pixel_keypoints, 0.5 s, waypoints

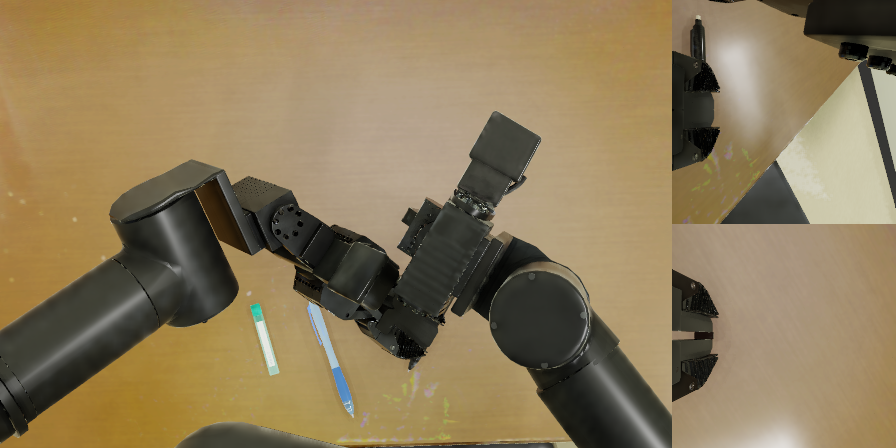R 127 6 1010, 16 -9 98, 86 51 -9, 7. L 94 115 992, 67 51 54, -53 84 -13, 0. Camera 1019, 0 -18 -98

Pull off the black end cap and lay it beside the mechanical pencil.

R611527512607502510623516511 L507584508573674510583650511
